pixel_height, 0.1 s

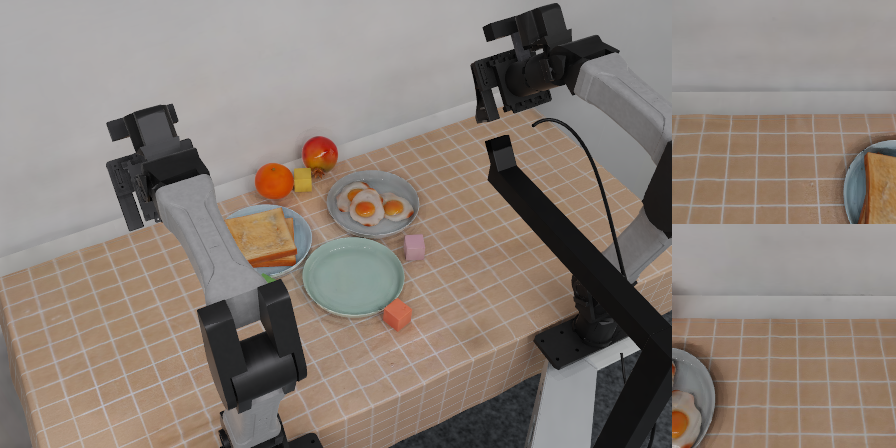R 285 813 1061, -34 68 65, 89 0 46, 73. L -256 804 803, -32 67 67, 90 -1 44, 72. Camera 1056, 0 72 70, 100 0 0

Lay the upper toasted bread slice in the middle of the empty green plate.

R496113242 L168213249499501497500
